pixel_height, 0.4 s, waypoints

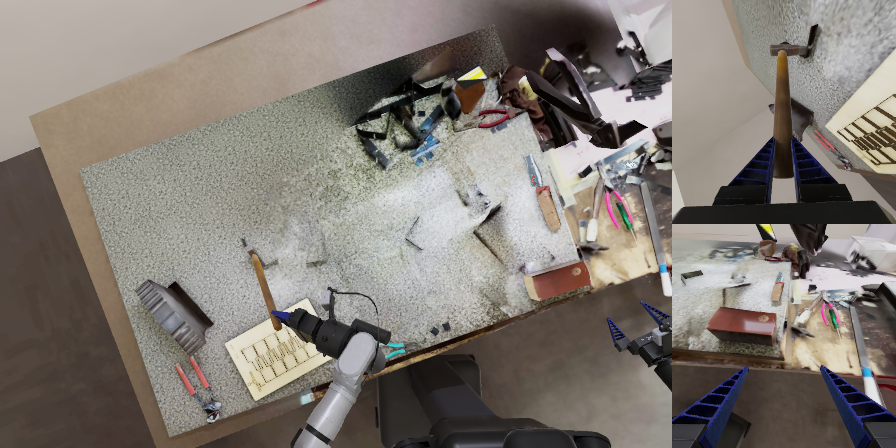R 822 1353 -196, -32 59 74, 91 -3 42, 103. L -162 1274 -192, -82 50 29, 28 79 -55, 24. Camera 1479, 0 100 4, 100 0 0

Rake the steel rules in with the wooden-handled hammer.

L286333216493501495476
